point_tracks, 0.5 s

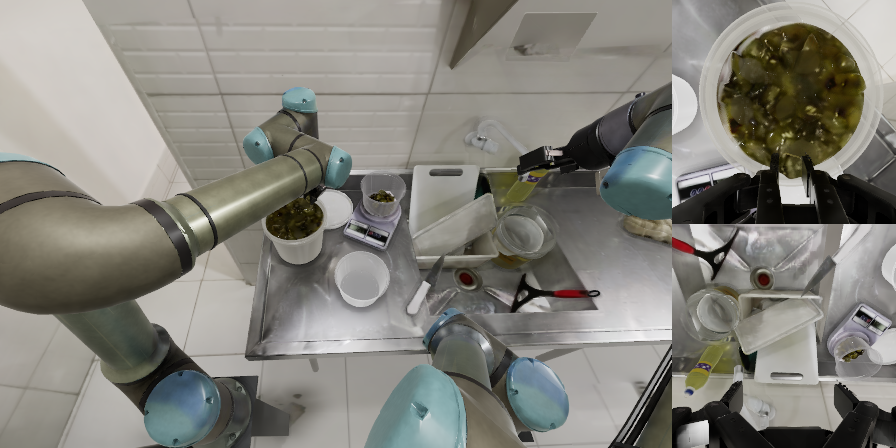R 427 -113 588, -1 12 99, -100 4 -2, 88. L -79 -83 857, 0 60 80, -75 -53 40, 24. Camera 828, 0 -60 -80
0: (592.2, 147.9, 0.469)
1: (565.0, 168.9, 0.589)
2: (514.3, 171.1, 0.587)
10: (306.9, 166.9, 0.761)
11: (305.0, 193.5, 0.865)
12: (315.3, 200.6, 0.848)

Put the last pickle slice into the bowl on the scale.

10: (328.9, 140.8, 0.725)
11: (324.7, 171.5, 0.830)
12: (335.0, 178.9, 0.812)
